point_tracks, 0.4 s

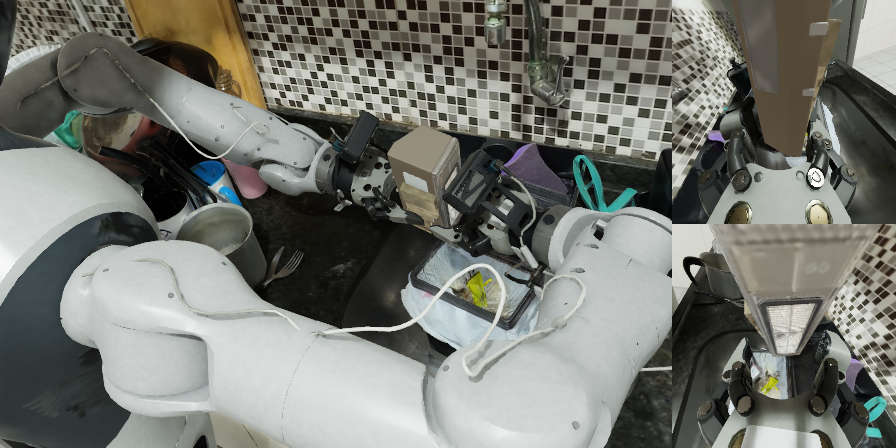R 158 -29 798, -62 -28 73, 58 -79 19, 89. L 134 -36 844, 84 28 -48, -44 85 -29, 62. Camera 731, -21 -70 -68
0: (528.5, 228.2, 0.710)
1: (430.2, 234.9, 0.787)
2: (473.8, 171.5, 0.808)
10: (357.8, 178.8, 0.901)
11: (417.5, 223.1, 0.832)
12: (440.3, 175.3, 0.856)

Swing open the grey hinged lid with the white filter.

0: (533.4, 228.4, 0.709)
1: (435.7, 237.2, 0.788)
2: (476.8, 172.9, 0.807)
10: (364.5, 181.3, 0.900)
11: (430.0, 214.1, 0.836)
12: (441.6, 189.3, 0.847)
